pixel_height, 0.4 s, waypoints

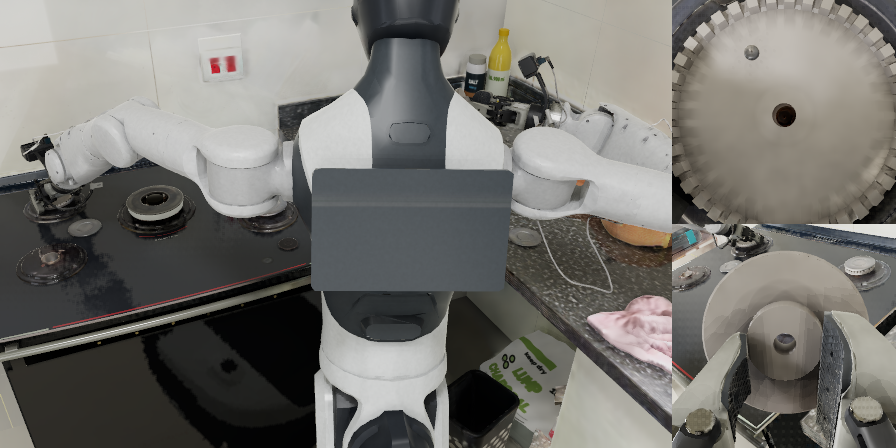R 277 541 1265, -93 -7 37, 35 19 92, 28. L -696 854 1418, -51 69 52, 73 3 68, 93. Camera 856, 0 55 84, 100 0 0

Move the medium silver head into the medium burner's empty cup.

R472105314500500500472 L054193016500500501516
